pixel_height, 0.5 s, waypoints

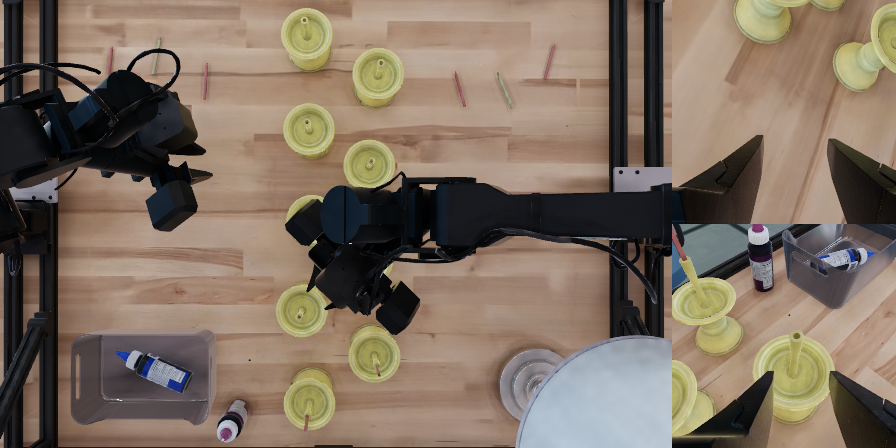R -19 709 -88, -56 60 -57, -71 1 70, 28. L -185 736 83, 56 83 -5, 36 -29 -89, 33. Camera 852, 0 100 0, 100 0 0

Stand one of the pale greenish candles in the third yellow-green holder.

R322294143501500499501 L158119078482447539501
